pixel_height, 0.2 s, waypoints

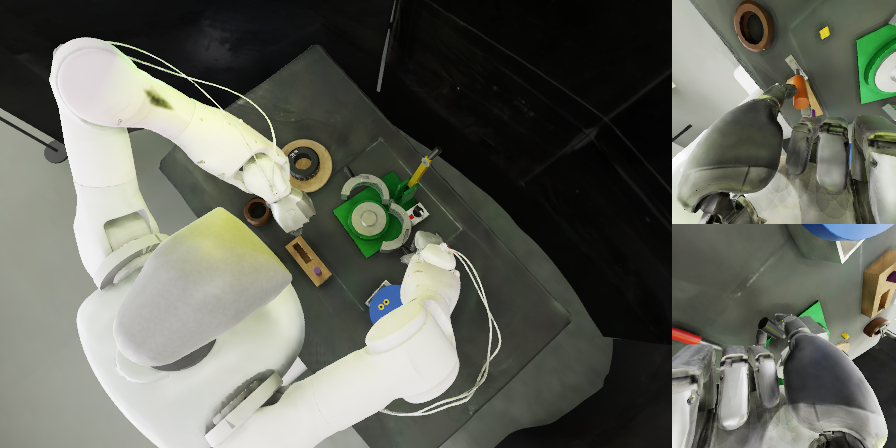R 190 1062 174, -22 97 -13, -66 -25 -71, 22, tips -48 -80 197, -44 -109 196, -27 -77 97, -7 -79 92, 11 -87 82. L -134 945 248, -1 98 22, 76 15 -64, 18, tips -45 80 193, -47 107 193, -27 78 99, -5 79 94, 13 85 84. Camera 1119, -2 97 24, 100 2 0

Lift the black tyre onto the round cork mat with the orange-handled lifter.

R410254056500500500502t500500500i500501500 L294236161496509493482t500500500i500500500
